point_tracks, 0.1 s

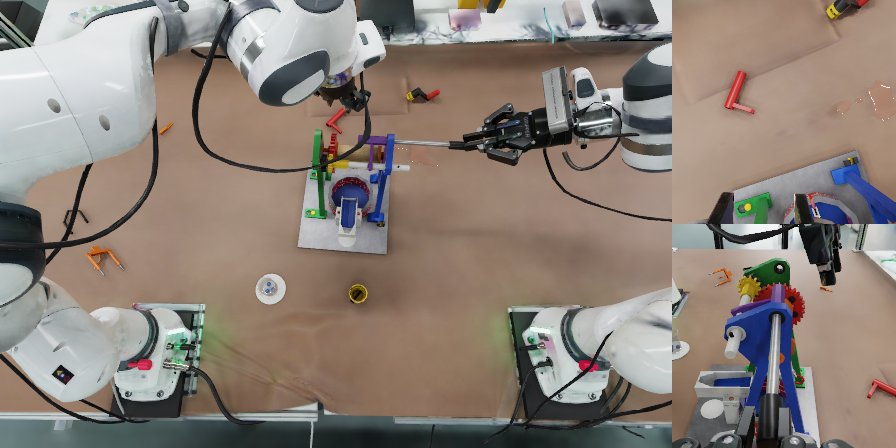R 282 -172 696, -86 8 51, 8 -95 30, 16. L 10 -266 743, 9 3 100, 92 37 -10, 38. Camera 930, -3 -33 -94
0: (537.1, 128.7, 0.635)
1: (470.7, 149.4, 0.690)
2: (470.1, 134.2, 0.701)
10: (335.3, 80.6, 0.623)
11: (352.5, 109.6, 0.740)
12: (328.3, 100.7, 0.746)

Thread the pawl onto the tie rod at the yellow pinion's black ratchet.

0: (537.1, 128.5, 0.635)
1: (470.6, 146.0, 0.692)
2: (470.2, 137.5, 0.699)
10: (332.5, 74.8, 0.659)
11: (351.0, 105.1, 0.773)
12: (328.9, 96.1, 0.782)
